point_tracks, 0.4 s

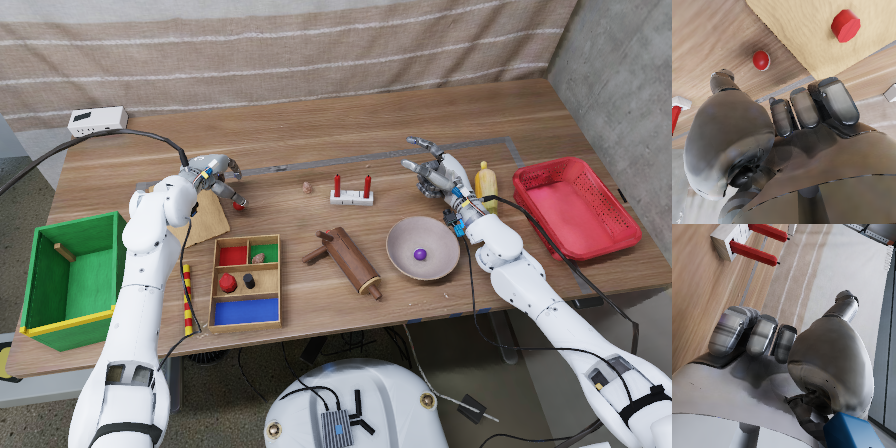R 155 -149 912, -97 -25 8, -22 58 -79, 95, tips -63 -111 233, -62 -224 231, -20 -142 134, 1 -143 131, 21 -149 124. L -234 -78 978, 16 49 86, -33 -79 51, 69, tips -74 127 220, -74 209 220, -32 149 122, -11 150 120, 9 156 113. Camera 850, 0 -54 -84
0: (458.3, 170.3, 0.902)
1: (407.3, 146.7, 0.958)
2: (403.1, 169.7, 0.867)
3: (-0.063, -0.111, 0.233)
4: (-0.062, -0.224, 0.231)
5: (-0.020, -0.142, 0.134)
6: (0.001, -0.143, 0.131)
7: (0.021, -0.149, 0.124)
10: (218.1, 160.7, 0.875)
11: (234.7, 178.1, 1.001)
12: (242.5, 206.0, 0.955)
13: (-0.074, 0.127, 0.220)
14: (-0.074, 0.209, 0.220)
15: (-0.032, 0.149, 0.122)
16: (-0.011, 0.150, 0.120)
17: (0.009, 0.156, 0.113)

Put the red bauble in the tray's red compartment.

10: (217.9, 162.5, 0.881)
11: (234.9, 181.6, 1.003)
12: (241.5, 204.9, 0.965)
13: (-0.072, 0.130, 0.220)
14: (-0.073, 0.206, 0.220)
17: (0.009, 0.157, 0.113)
